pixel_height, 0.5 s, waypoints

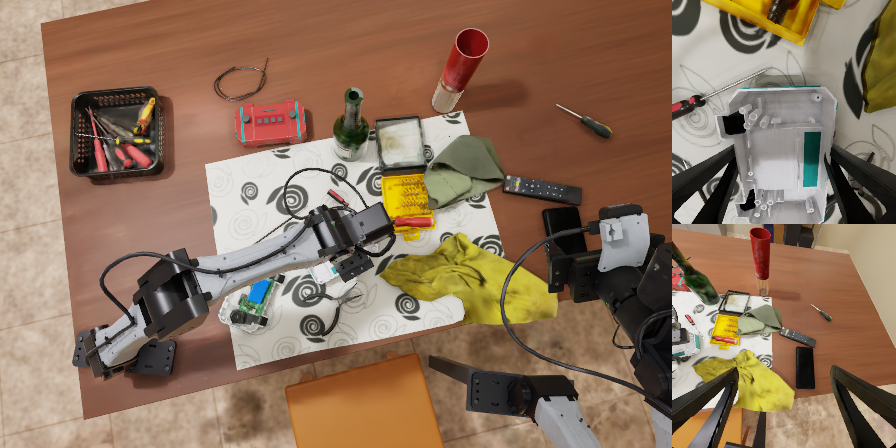R 365 644 119, -1 69 72, 97 -17 17, 98. L 21 921 156, 12 99 11, 49 4 -87, 86. Camera 946, 0 98 22, 100 0 0

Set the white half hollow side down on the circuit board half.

R543251289530472474500 L345244064495485478494
